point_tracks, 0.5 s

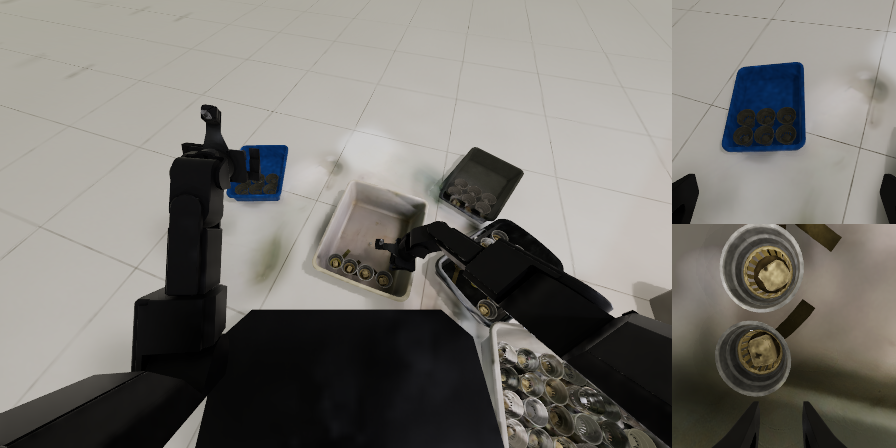R 197 143 743, -27 56 78, 23 -75 62, 23. L -243 -158 505, -10 -47 88, 99 4 13, 99. Base. Camera 833, 0 -50 -87
0: (411.2, 249.1, 0.649)
1: (392.1, 270.7, 0.730)
2: (392.9, 259.9, 0.756)
10: (212.6, 169.3, 0.400)
11: (259.5, 159.2, 0.513)
12: (206.5, 155.0, 0.497)
base: (0.000, 0.000, 0.000)

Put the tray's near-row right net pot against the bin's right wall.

0: (423.4, 250.0, 0.605)
1: (398.8, 269.8, 0.693)
2: (405.2, 257.5, 0.721)
10: (212.7, 169.4, 0.400)
11: (259.7, 159.3, 0.513)
12: (206.4, 155.0, 0.497)
